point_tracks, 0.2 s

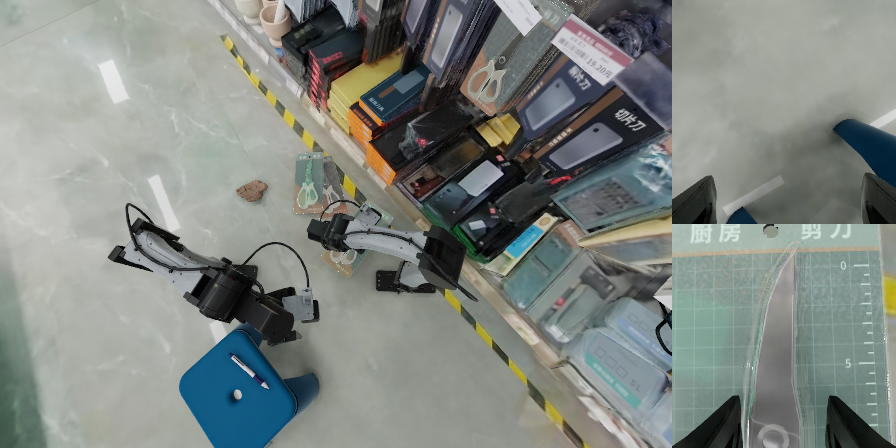R 85 29 884, 36 -9 93, 77 59 -25, 42. L -97 237 664, 44 46 77, 11 82 -56, 72. Camera 957, -3 -31 -95
0: (350.3, 237.8, 0.773)
1: (354.4, 227.2, 0.892)
2: (369.4, 238.6, 0.876)
10: (265.3, 309.8, 0.572)
11: (297.3, 340.3, 0.639)
12: (296.0, 302.1, 0.690)

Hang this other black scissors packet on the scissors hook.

0: (352.1, 238.6, 0.765)
1: (361.7, 231.9, 0.878)
2: (366.7, 235.6, 0.873)
10: (262.8, 309.1, 0.565)
11: (296.2, 340.6, 0.629)
12: (295.4, 301.8, 0.682)
